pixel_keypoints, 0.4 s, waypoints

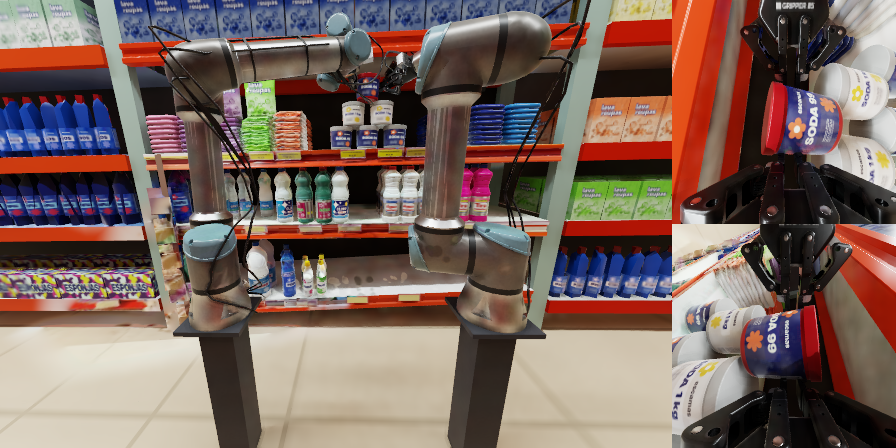R 196 -592 1046, -65 6 76, -8 -100 2, 16. L 80 -588 1015, 24 -1 97, 8 100 -1, 15. Camera 277, -2 -97 -25

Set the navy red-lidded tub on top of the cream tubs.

R568275508544301507544293506 L515268511520302510520285510
